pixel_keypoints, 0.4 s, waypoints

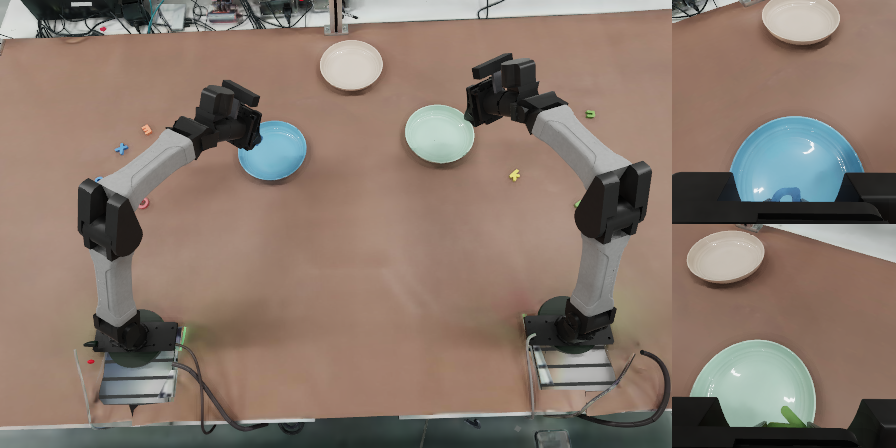R 363 -289 1061, -32 -35 88, 89 -44 14, 36. L -220 -229 1073, 43 -30 85, 83 50 -23, 26. Camera 1023, -3 -36 -93

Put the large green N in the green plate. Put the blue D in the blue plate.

R641371529607367529622356527 L400400523432394524421384521
